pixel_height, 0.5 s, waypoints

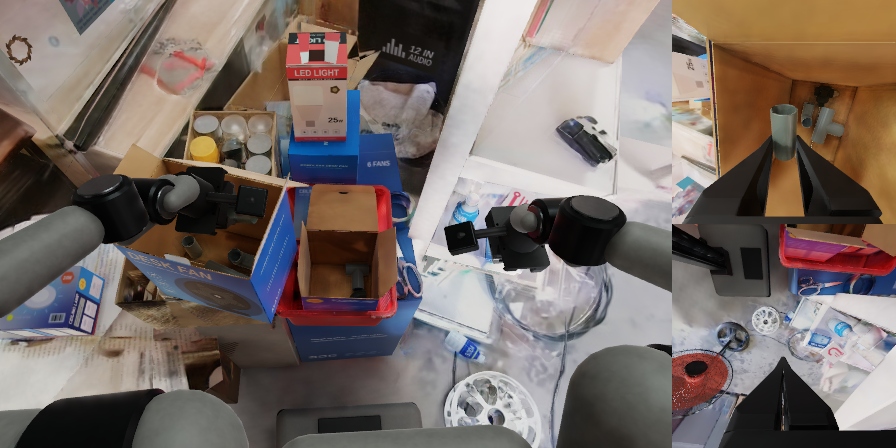R 272 648 290, 0 100 1, -6 -1 100, 0. L -178 617 362, 28 92 27, -12 31 -94, 27. Camera 1023, 0 87 48, 100 0 0

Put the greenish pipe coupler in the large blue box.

R499260375500500500500 L243237306494506489495
